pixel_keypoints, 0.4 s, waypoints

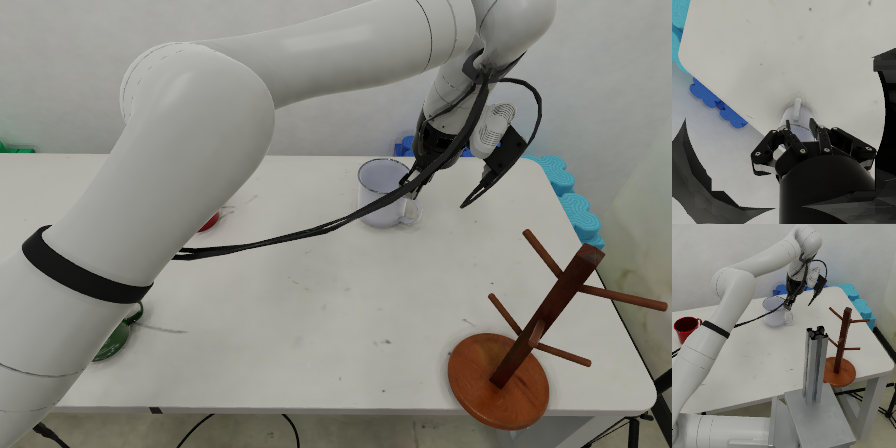R 148 -71 757, -4 38 92, -65 69 -32, 43. Camera 637, 1 -69 -73

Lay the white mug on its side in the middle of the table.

R590417583586448571564483571
